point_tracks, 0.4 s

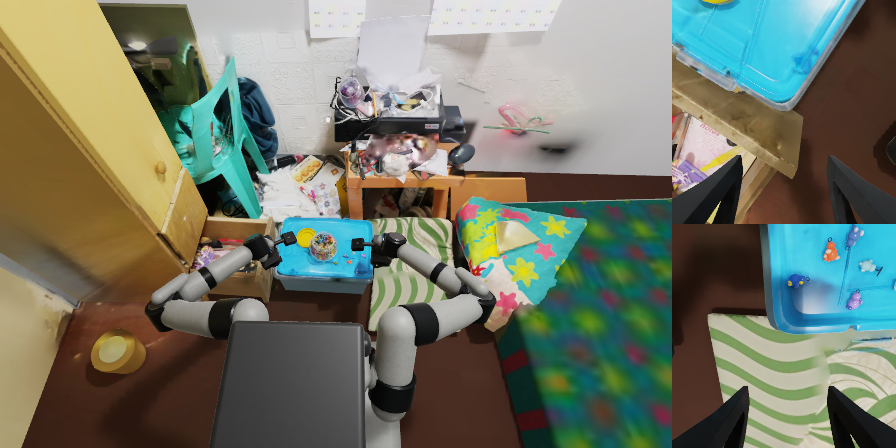R 147 130 1315, -14 51 85, 10 -84 53, 49. L -226 123 1294, 10 37 93, 47 80 -37, 53. Camera 1327, 0 -54 -84
0: (384.9, 244.5, 1.213)
1: (376.1, 268.5, 1.297)
2: (376.8, 251.5, 1.333)
10: (263.3, 248.1, 1.183)
11: (277.0, 266.9, 1.281)
12: (268.8, 249.9, 1.308)

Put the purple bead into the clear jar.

0: (375.4, 231.9, 1.305)
1: (366.9, 253.1, 1.392)
2: (367.4, 241.4, 1.419)
10: (265.9, 243.4, 1.243)
11: (281.8, 249.8, 1.355)
12: (271.8, 243.2, 1.365)
